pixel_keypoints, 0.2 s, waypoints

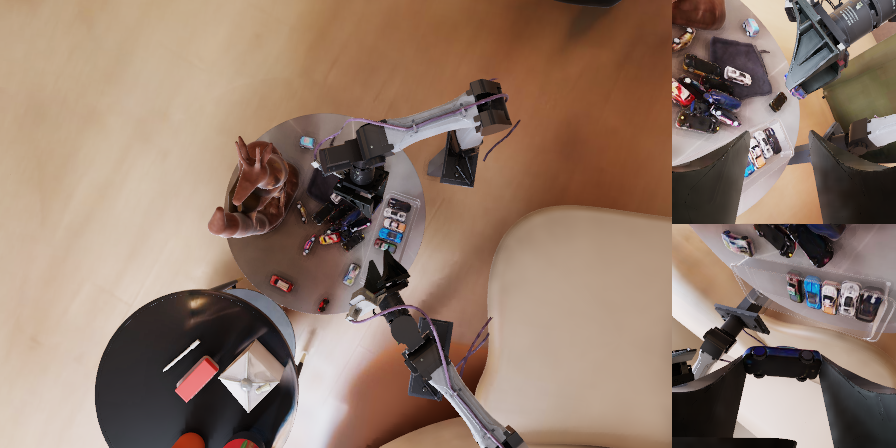R 93 -50 1120, -1 58 81, 47 -72 52, 64. L 103 88 1061, -45 -85 26, 57 -50 -65, 53. Camera 1290, -1 -4 -100

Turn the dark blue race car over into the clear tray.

R542415470534484459542470447 L564623515556547494534561504
